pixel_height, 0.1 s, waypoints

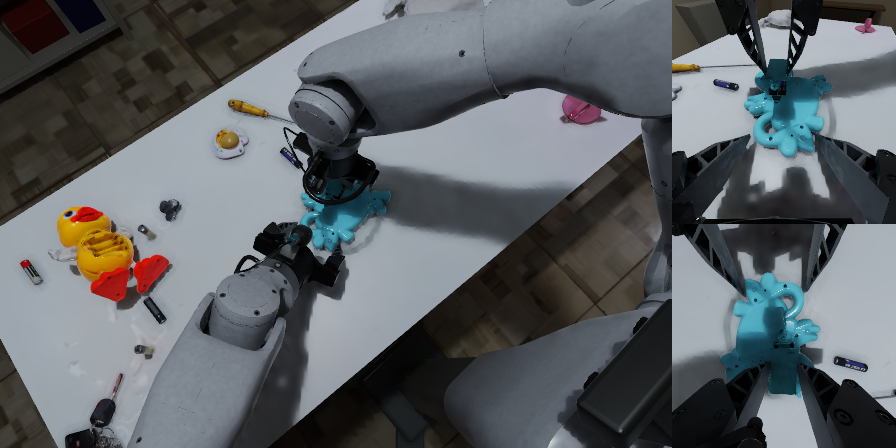R 1 689 297, -1 100 -1, -87 0 49, 28. L -35 723 206, 32 70 64, 90 0 -44, 81. Camera 747, 0 95 31, 100 0 0

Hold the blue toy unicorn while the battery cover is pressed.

R336182058500500500490 L316237021501501500501
